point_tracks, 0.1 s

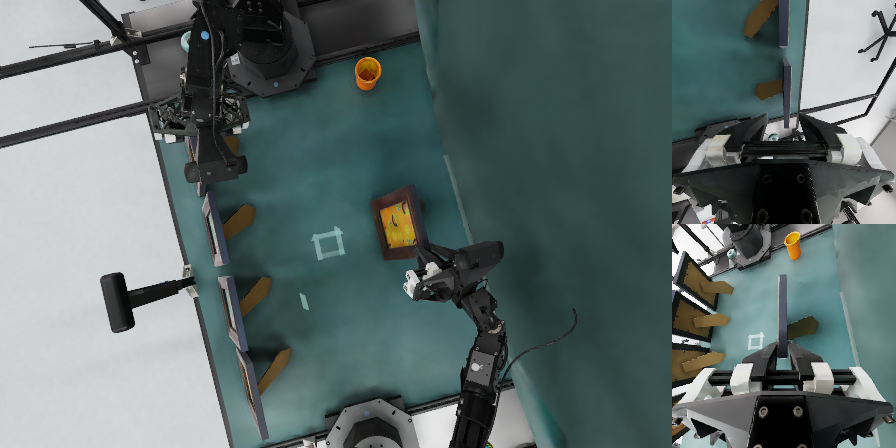R 167 47 771, -39 -60 70, 92 -21 33, 13. L -247 -166 718, -35 12 93, -91 21 -37, 51. Camera 940, 0 -4 -100
0: (459.3, 292.8, 0.688)
1: (414.6, 250.2, 0.766)
2: (429.1, 246.3, 0.777)
10: (201.7, 106.6, 0.606)
11: (178.9, 135.1, 0.705)
12: (219.4, 130.1, 0.731)

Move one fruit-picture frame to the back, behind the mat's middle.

0: (459.2, 293.5, 0.686)
1: (417.3, 249.9, 0.766)
2: (426.0, 247.6, 0.773)
10: (201.7, 106.6, 0.606)
11: (178.5, 135.2, 0.705)
12: (219.7, 130.0, 0.731)
